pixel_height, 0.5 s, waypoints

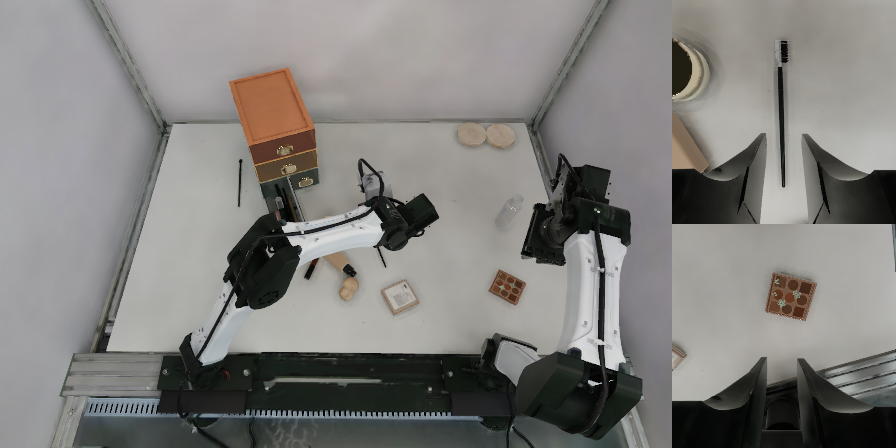R 389 744 369, 14 91 40, 94 0 -34, 23. L 88 855 495, -13 70 71, 96 -9 27, 27. Camera 940, -1 86 51, 100 1 0

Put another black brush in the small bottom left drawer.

R533254196500500500499 L378234052498499504499
